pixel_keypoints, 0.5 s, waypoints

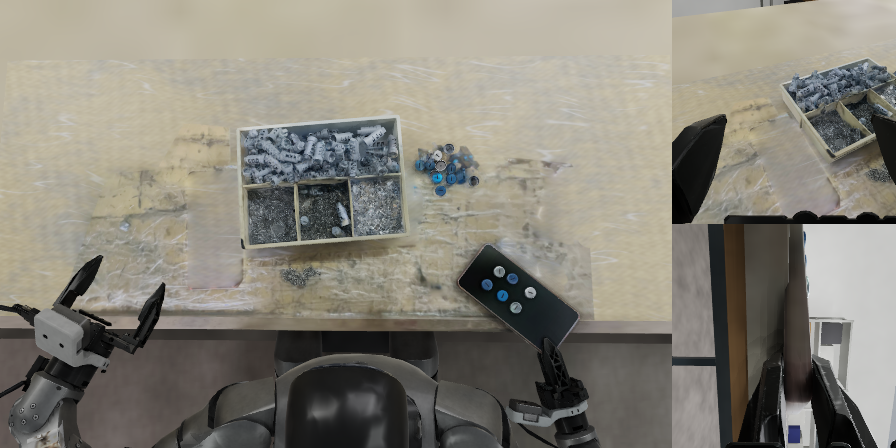R 330 190 826, -27 -95 13, -3 -13 -99, 13. L -254 66 638, 38 -84 39, 92 37 -10, 82. Camera 860, -3 -13 -99

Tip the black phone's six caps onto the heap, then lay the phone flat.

R740797469711679463716680479 L236720500
